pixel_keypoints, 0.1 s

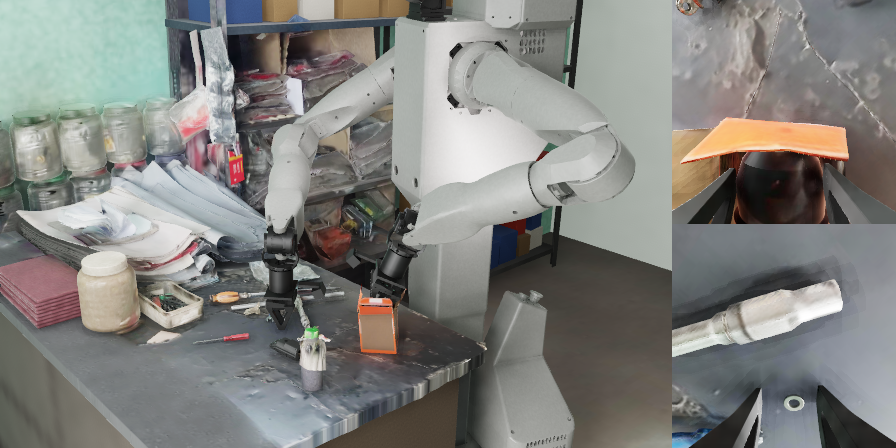R -129 235 1900, -1 94 35, -9 35 -93, 34. L 88 184 1784, -38 86 33, 5 -33 94, 53. Camera 885, 0 -94 -34

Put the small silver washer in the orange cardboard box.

R446581500448642498446656501 L563557505543619496543628517
